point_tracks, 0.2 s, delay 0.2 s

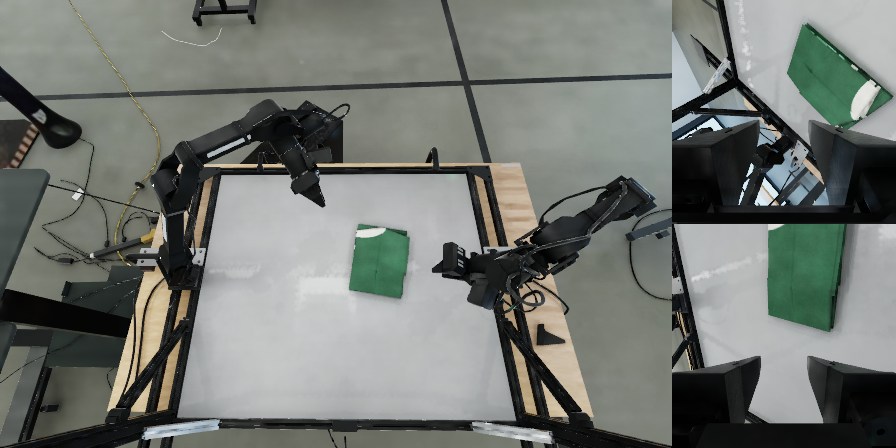R 246 112 734, -65 22 73, 75 37 56, 37. L -37 -57 780, 52 80 31, -6 -32 94, 37. Camera 915, -2 -42 -91
0: (493.8, 265.6, 0.647)
1: (434.6, 268.3, 0.719)
2: (448.3, 275.2, 0.750)
10: (293.9, 159.4, 0.743)
11: (320.7, 198.3, 0.806)
12: (321.1, 204.2, 0.753)

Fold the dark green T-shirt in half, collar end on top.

done
